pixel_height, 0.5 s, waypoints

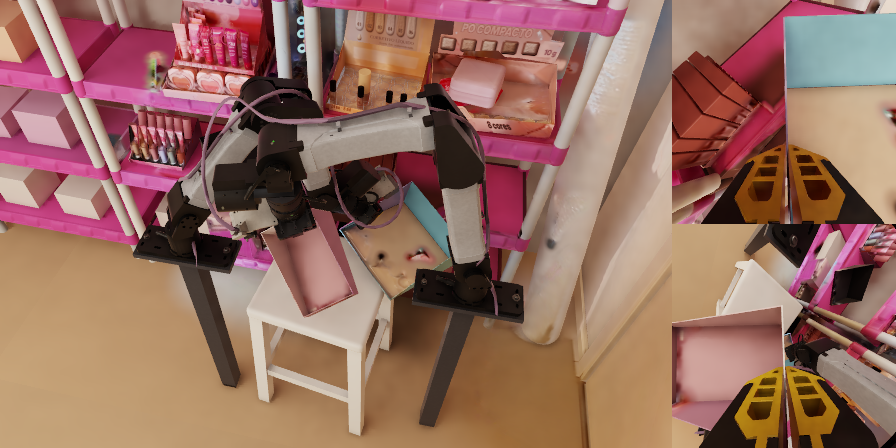R -80 733 646, 0 90 44, -32 -41 85, 2. L 93 983 902, 52 70 49, 52 19 -83, 2. Camera 1085, 0 76 66, 100 0 0

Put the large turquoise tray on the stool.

R290219359497502504499 L354206124488551491498
